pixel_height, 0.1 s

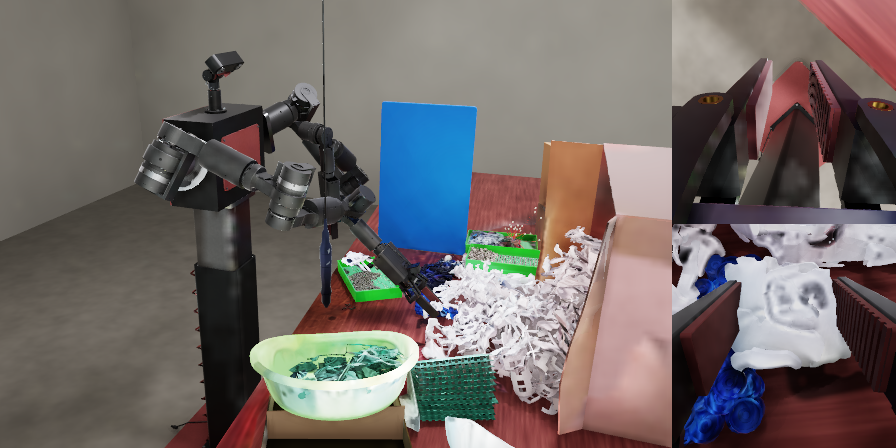R 275 807 1535, 69 68 -25, -35 1 -94, 51. L -11 768 2017, 6 98 17, 38 13 -91, 23. Camera 848, 0 34 94, 100 0 0

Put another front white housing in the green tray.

R430297072500500499459 L333233080500500500501
